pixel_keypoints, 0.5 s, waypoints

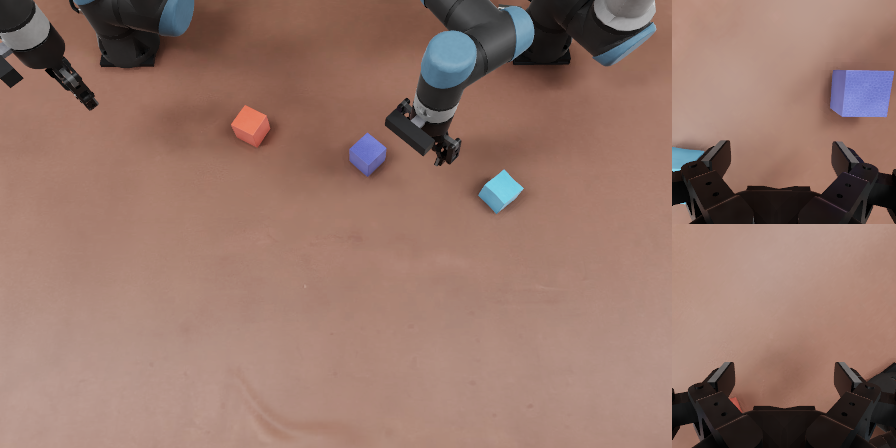R -481 -249 911, 2 34 94, -72 -65 24, 85. L 175 -156 1002, 2 33 94, -72 -65 24, 85. Camera 1047, -2 -33 -94

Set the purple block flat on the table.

R206236500259325501228278499 L536337594516359583550402585
